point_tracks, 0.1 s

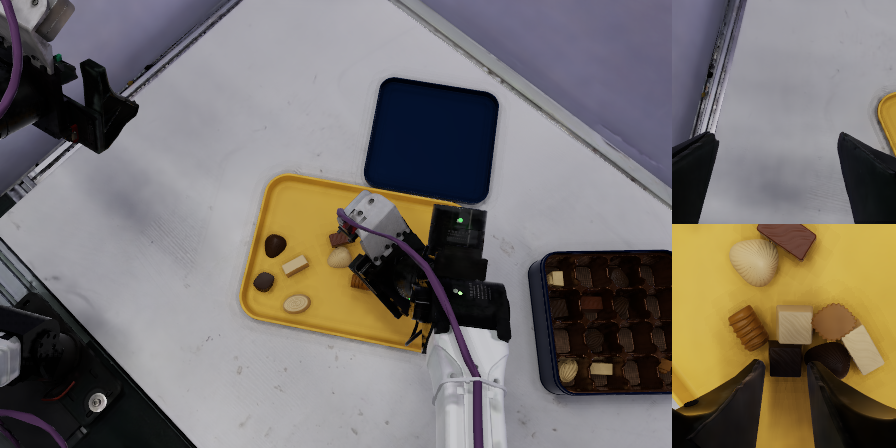R 73 72 736, -41 -15 90, 69 -70 20, 30. L -272 -157 613, 45 -56 69, 86 49 -16, 86. Camera 762, -2 -28 -96
0: (440.1, 299.9, 0.628)
1: (376.9, 289.3, 0.731)
2: (401.2, 263.0, 0.741)
10: (7.1, 133.6, 0.530)
11: (135.8, 108.1, 0.605)
12: (63.2, 66.6, 0.622)

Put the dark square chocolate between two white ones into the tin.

0: (437.7, 301.1, 0.635)
1: (375.3, 291.4, 0.738)
2: (399.2, 265.3, 0.749)
10: (7.1, 133.7, 0.531)
11: (135.9, 108.2, 0.605)
12: (63.2, 66.6, 0.622)
